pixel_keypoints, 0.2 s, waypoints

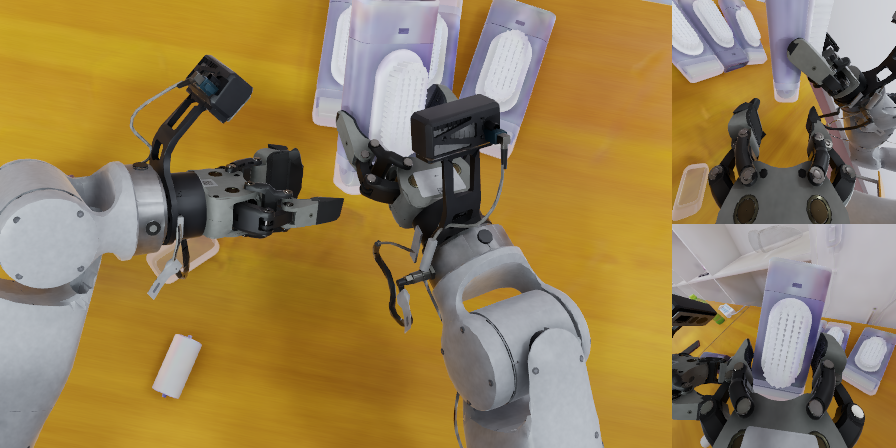R 45 -106 826, -41 -84 35, 88 -28 37, 84. L -20 -28 838, 88 -11 47, 47 38 -80, 61. Camera 996, 0 -24 -97

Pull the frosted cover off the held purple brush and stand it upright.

R609492501518337509579314491 L409437519545458526506417520
